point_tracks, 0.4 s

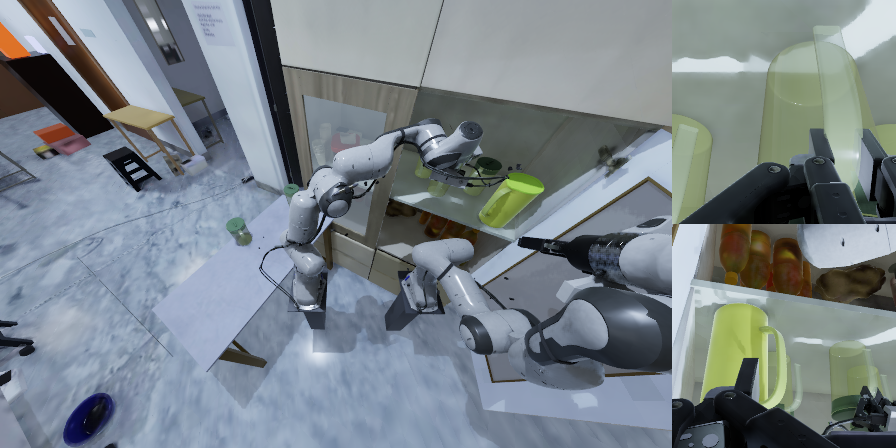R 526 58 516, 18 0 98, -96 -21 18, 89. L 502 -216 934, 26 21 94, -87 -38 32, 21. Camera 1104, -1 -63 -78
0: (588.7, 253.3, 0.398)
1: (564.2, 251.4, 0.506)
2: (515.9, 241.7, 0.526)
10: (450.8, 165.2, 0.820)
11: (439.0, 176.3, 0.940)
12: (448.1, 179.0, 0.927)

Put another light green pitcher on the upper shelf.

0: (588.7, 253.3, 0.398)
1: (564.2, 251.4, 0.506)
2: (515.9, 241.8, 0.526)
10: (450.8, 165.0, 0.819)
11: (440.8, 176.6, 0.936)
12: (446.5, 178.3, 0.928)
